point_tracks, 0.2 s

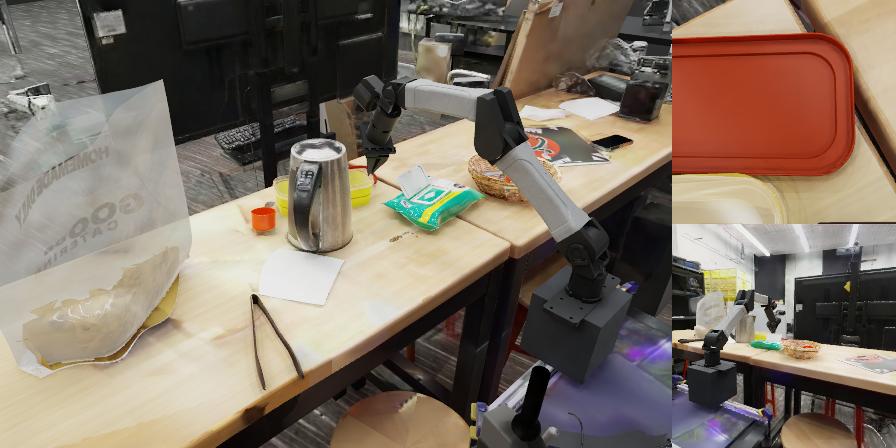R 88 -134 1380, -22 48 85, 96 -5 28, 3. Camera 679, 0 -85 -52
0: (384.4, 143.3, 1.277)
1: (366.2, 171.7, 1.376)
2: (374.7, 171.5, 1.383)

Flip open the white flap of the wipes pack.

0: (383.8, 143.3, 1.279)
1: (366.2, 171.2, 1.379)
2: (373.5, 171.1, 1.385)
